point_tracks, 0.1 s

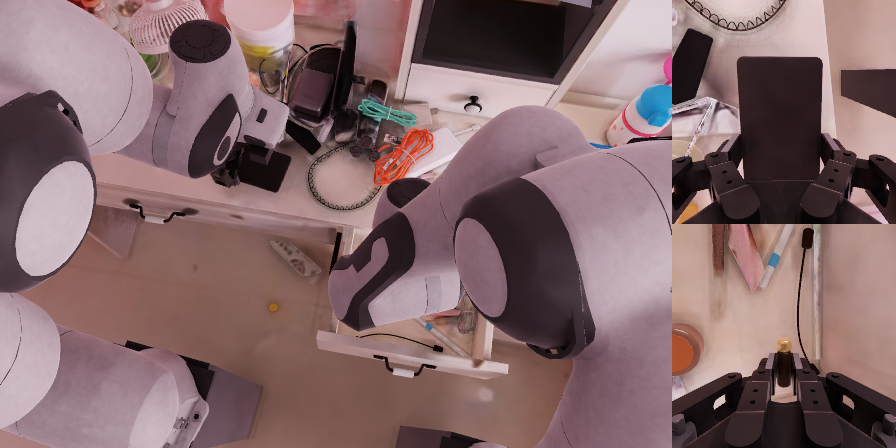R 79 146 1046, -7 57 82, -20 80 -57, 13. L -157 -108 987, -1 31 95, -34 89 -30, 68. Camera 959, 0 -31 -95
0: (390.4, 272.7, 0.947)
1: (382.3, 298.7, 1.055)
2: (379.3, 315.1, 1.036)
10: (230.3, 125.5, 0.873)
11: (231.9, 182.3, 0.974)
12: (252.0, 137.0, 1.000)

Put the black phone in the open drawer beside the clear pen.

0: (390.2, 272.0, 0.945)
1: (381.5, 301.4, 1.049)
2: (379.7, 311.4, 1.038)
10: (230.4, 125.3, 0.873)
11: (236.7, 171.6, 0.980)
12: (247.6, 147.1, 0.994)
